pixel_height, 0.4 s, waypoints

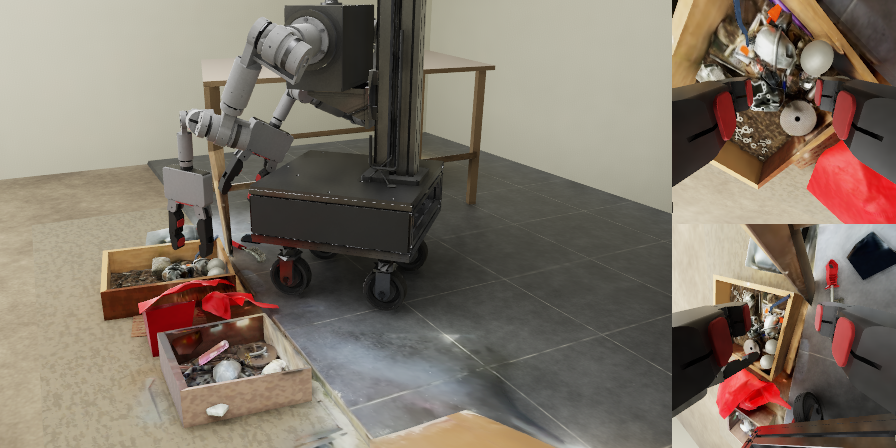R -365 689 2211, -49 87 -10, 74 47 49, 106. L -499 818 1997, -2 100 3, 84 3 -54, 106. Base. Camera 949, 0 34 94, 100 0 0

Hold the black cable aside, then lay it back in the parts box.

R238194260 L193246131501515505500 B500500499
